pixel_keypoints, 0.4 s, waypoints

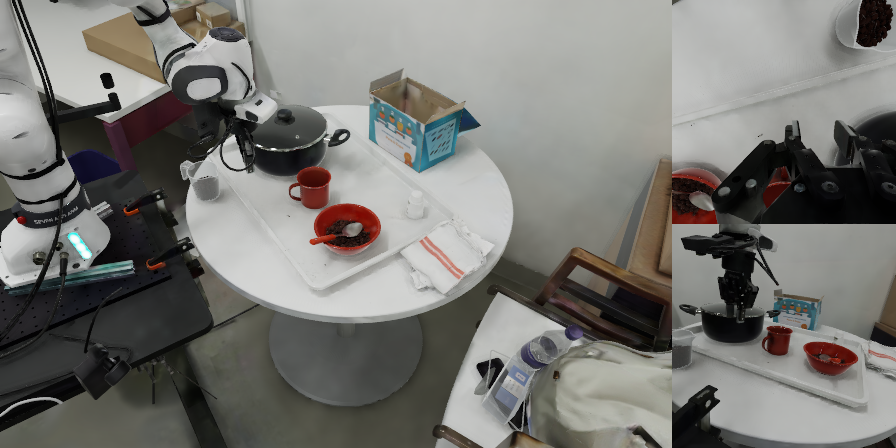R -220 -152 1207, -1 67 74, -31 -71 63, 38. Camera 855, 0 -73 -69

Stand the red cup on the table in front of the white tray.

R485370504491441498480418502
